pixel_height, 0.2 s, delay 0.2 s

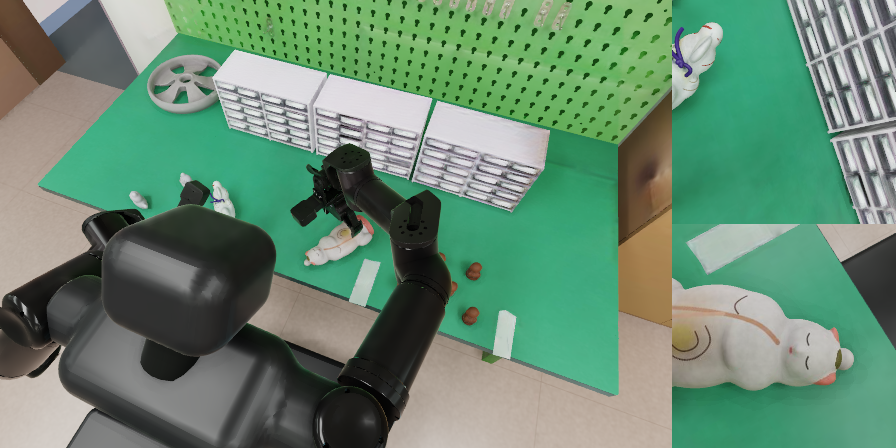R 17 941 538, 12 99 -12, -62 17 76, 107. L -319 882 552, 32 62 72, 81 23 -55, 100. Camera 1040, 0 87 50, 100 0 0

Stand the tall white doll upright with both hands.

R342227097500501501501 L235216155489480482486
